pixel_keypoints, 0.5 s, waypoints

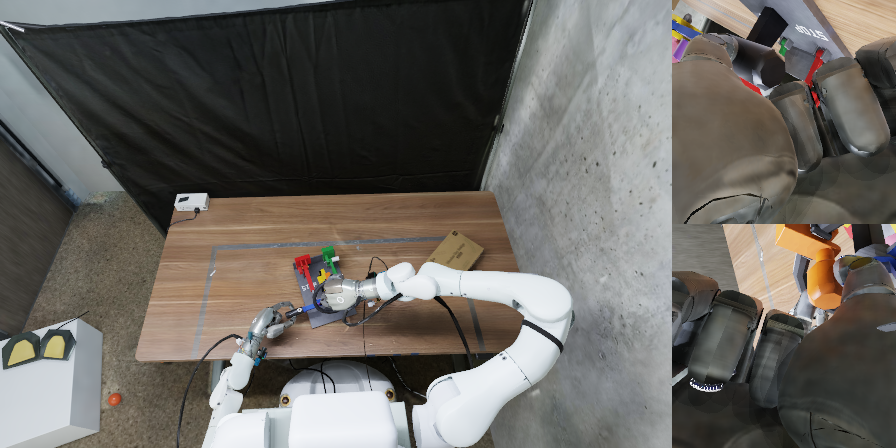R -7 208 1202, -23 -18 96, 96 -19 19, 22, tips -40 -149 230, -39 -181 233, -13 -144 130, 6 -146 130, 25 -150 123. L -150 317 1358, 84 -3 55, -36 -78 51, 21, tips -34 147 234, -35 177 234, -12 143 138, 9 144 134, 28 149 125. Camera 1391, -2 -56 -83

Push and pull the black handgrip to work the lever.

R507621494487604493508596497t495510503i497489502 L426641498454621503460646494t495490503i497510502r500500500l500500500
